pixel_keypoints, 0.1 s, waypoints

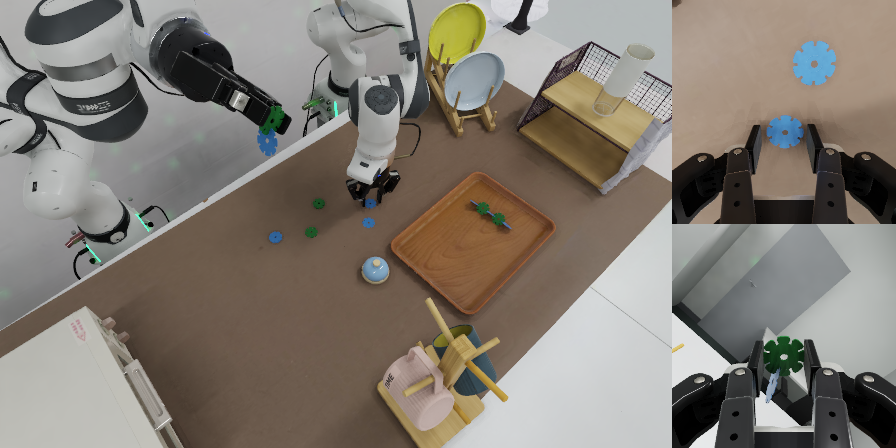R -70 -112 461, 69 56 -45, -52 -5 -85, 32. L 94 -64 1173, 0 56 83, -97 21 -13, 43. Camera 957, -1 -55 -83

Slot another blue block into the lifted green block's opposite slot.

R371273501440345471427338532 L540425501527471502546465501
